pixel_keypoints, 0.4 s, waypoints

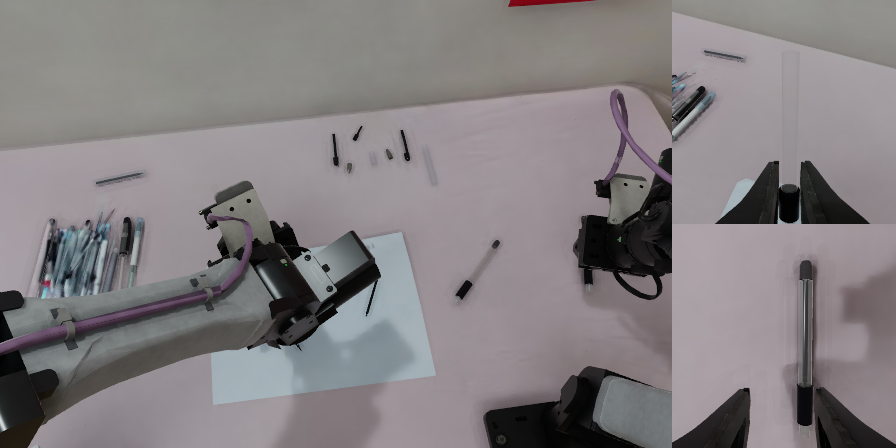R 367 37 715, 3 11 99, 99 14 -5, 33. L -127 9 640, -46 -47 76, 86 -45 25, 11. Camera 709, 2 -43 -90

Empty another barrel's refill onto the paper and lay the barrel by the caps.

R799523558737526550775536548 L446468537445453567430458574
